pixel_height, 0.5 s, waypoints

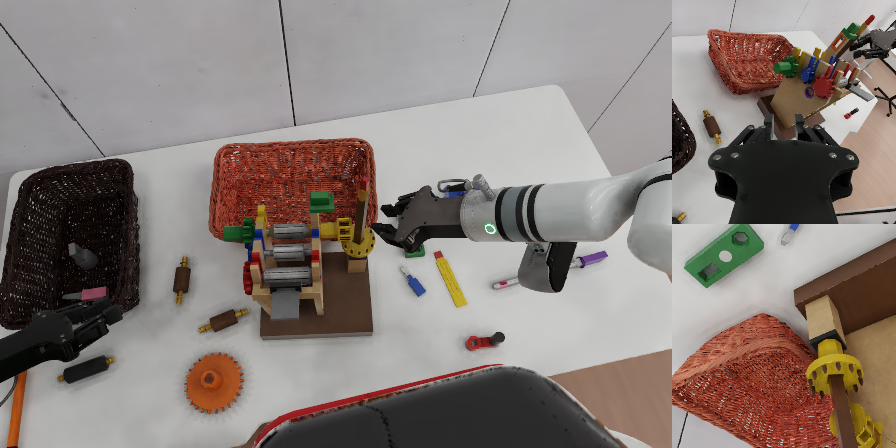R 69 551 283, -63 70 33, -46 0 -89, 25. L -283 547 155, 67 44 60, 74 -46 -49, 23. Camera 792, 0 89 45, 100 0 0

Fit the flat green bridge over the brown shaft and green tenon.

R409226158475555482526 L104312245500500500499
